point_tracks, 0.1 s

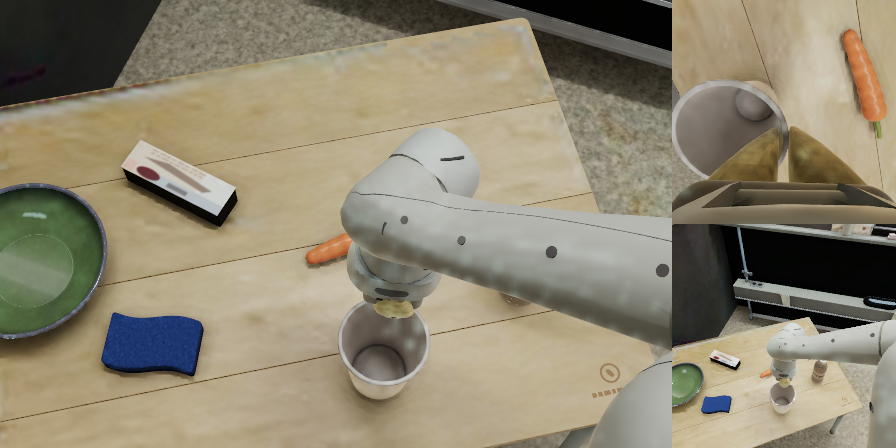R 59 92 1014, 0 42 91, 10 -90 42, 10. Camera 1071, 0 -42 -91
0: (393.9, 264.8, 0.905)
1: (386.6, 317.4, 1.008)
2: (388.6, 292.6, 1.020)

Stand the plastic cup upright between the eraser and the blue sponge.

0: (391.6, 264.5, 0.905)
1: (385.0, 312.9, 1.010)
2: (386.2, 296.5, 1.018)
